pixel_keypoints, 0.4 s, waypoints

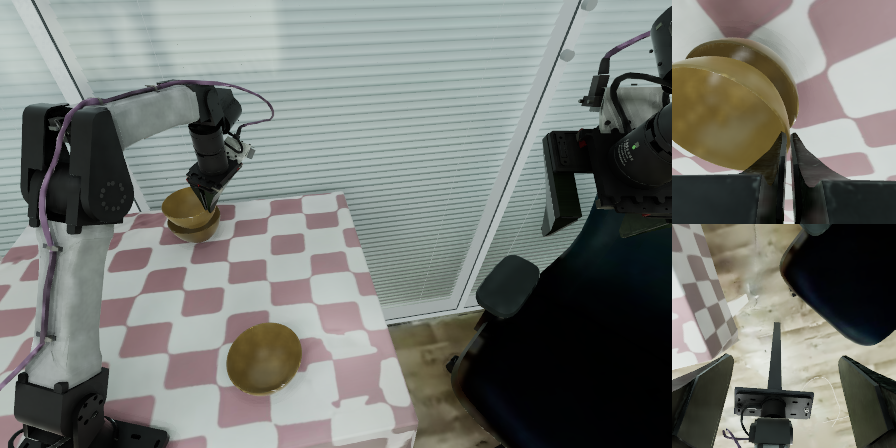R 308 1 407, 7 31 95, 100 2 -8, 87. L -279 -42 739, -13 59 80, 91 40 -15, 3. Camera 563, 0 -75 -66

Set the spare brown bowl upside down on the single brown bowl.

R755476516648502524736495522 L350382418376452429369449430
